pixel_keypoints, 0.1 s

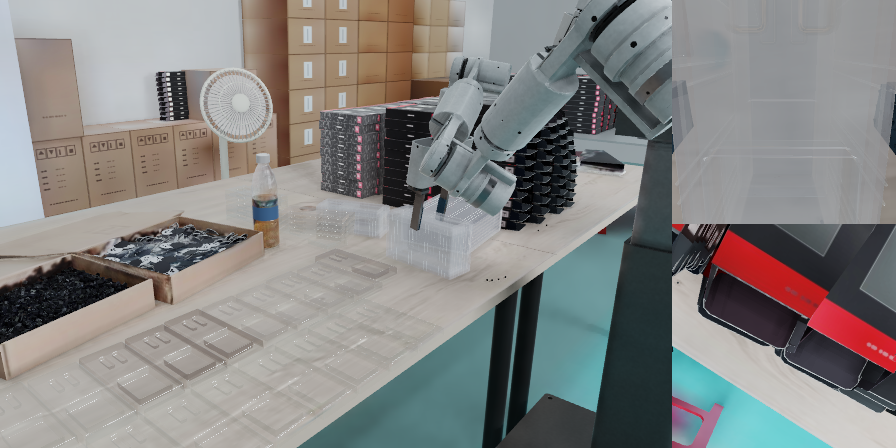R 574 -359 1492, -22 85 48, 6 -48 87, 94. L 199 -10 1217, -11 90 43, 74 -22 64, 74. Camera 478, 0 -95 -31

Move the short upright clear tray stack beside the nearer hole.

R734230500 L602414505601486501580498508
